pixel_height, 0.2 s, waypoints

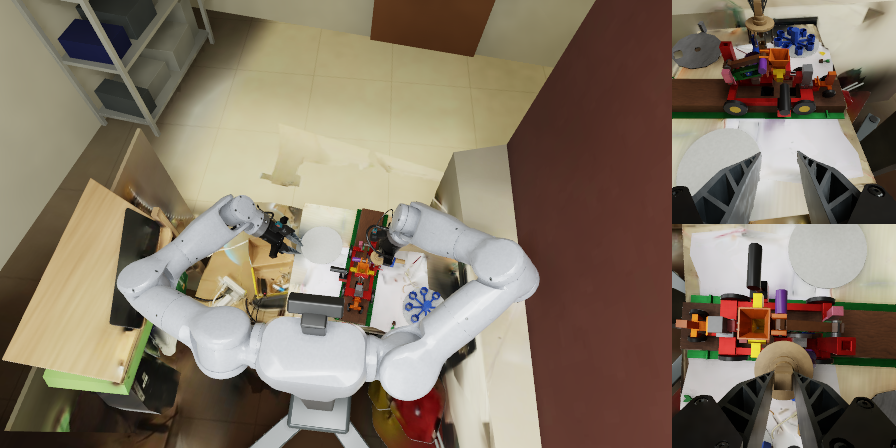R 167 1162 521, -23 97 5, 18 -1 98, 13. L -100 1164 537, 70 70 -13, -19 0 -98, 28. Camera 1355, 2 88 48, 100 -2 0

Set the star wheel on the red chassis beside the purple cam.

R380254190500500500487 L298249191500500500501
